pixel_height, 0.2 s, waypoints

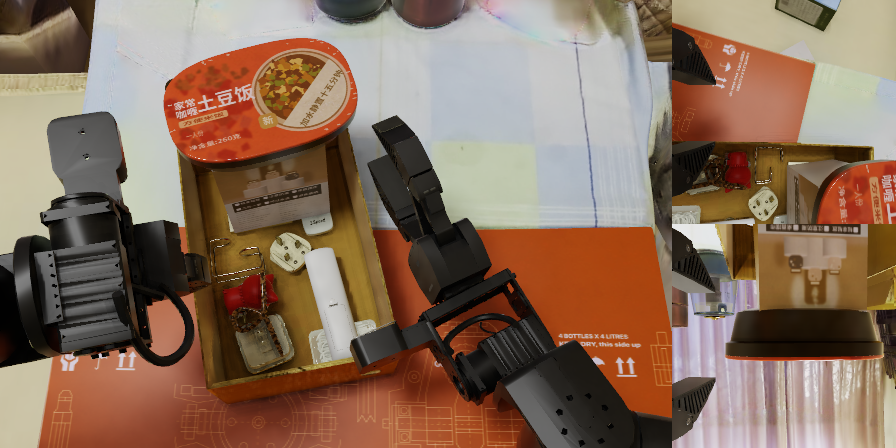R 29 643 343, -42 -2 91, 4 -100 0, 80. L -197 642 187, -18 97 18, 96 14 23, 54. Camera 851, -3 93 36, 100 3 0

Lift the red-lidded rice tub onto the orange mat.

R364128209499508500499 L152286210499500500499
